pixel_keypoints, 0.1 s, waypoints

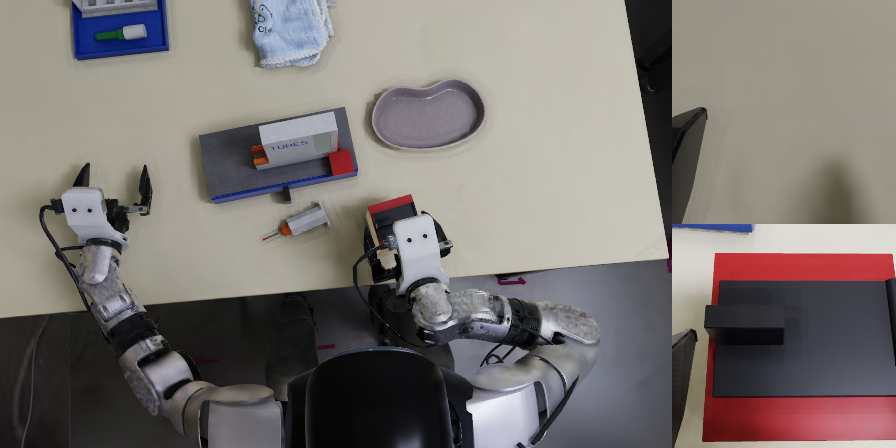R 88 5 861, -22 -70 68, 96 -27 4, 81. L -334 -81 902, -1 -90 43, 100 2 7, 81. Camera 921, 0 -15 -99

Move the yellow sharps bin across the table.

R585600508526519506592491507
